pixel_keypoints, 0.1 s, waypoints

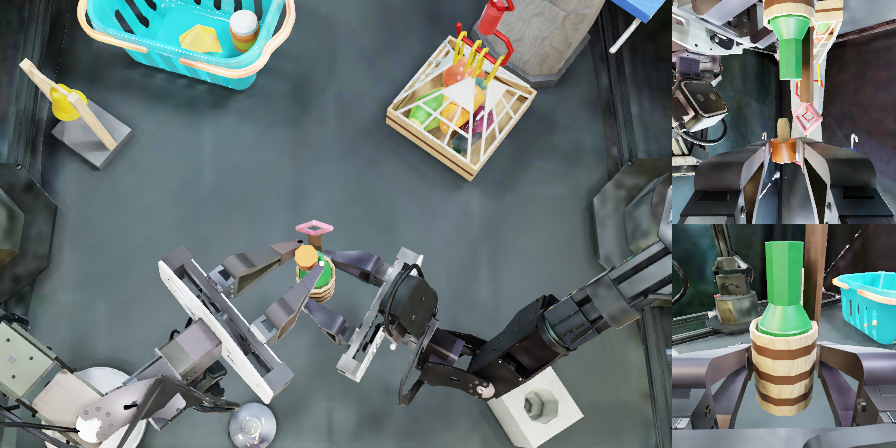R -23 61 717, -87 -45 20, 49 -81 31, 40. L -30 34 588, 71 -55 44, -68 -70 22, 18. Camera 848, 0 -29 -96

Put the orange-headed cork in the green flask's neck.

R574661499475593507484571490 L373668518468538513482560520
